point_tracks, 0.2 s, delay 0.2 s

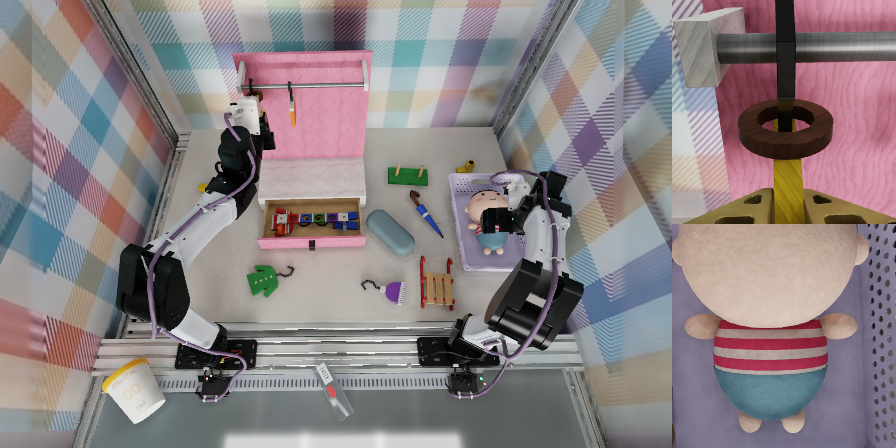R 454 0 937, 13 9 99, 99 -1 -13, 92. L -193 -265 845, -1 -87 50, 100 -1 0, 10. Camera 954, -1 -50 -87
0: (525.0, 219.4, 0.818)
1: (484.9, 224.2, 0.944)
2: (529.6, 223.6, 0.929)
10: (249.3, 151.8, 0.785)
11: (261.3, 113.3, 0.845)
12: (248.9, 113.5, 0.845)

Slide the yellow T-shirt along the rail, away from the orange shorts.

0: (525.0, 219.5, 0.818)
1: (484.9, 224.3, 0.944)
2: (529.6, 223.7, 0.929)
10: (244.8, 154.9, 0.785)
11: (254.1, 116.2, 0.844)
12: (245.7, 116.4, 0.844)
